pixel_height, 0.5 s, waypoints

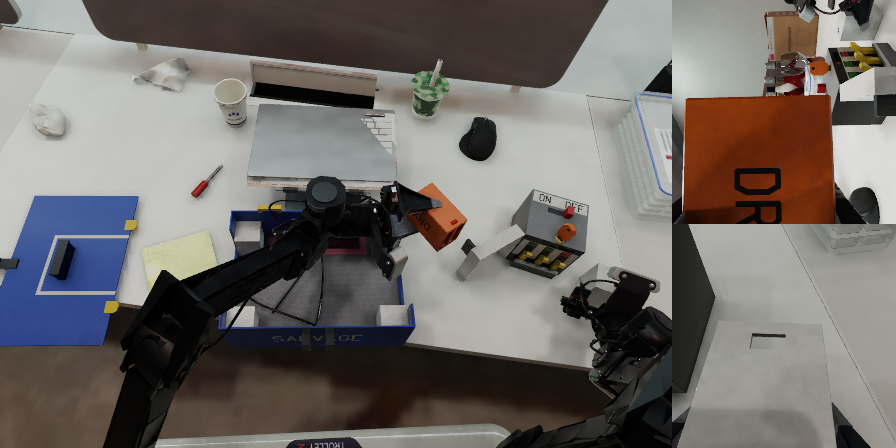R 548 809 316, 31 50 81, 93 1 -36, 70. L 181 640 384, 100 0 9, 0 100 -1, 68. Camera 850, 3 87 49, 100 -4 0

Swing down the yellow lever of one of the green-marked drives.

R606312072500501500498 L429215210500500500459
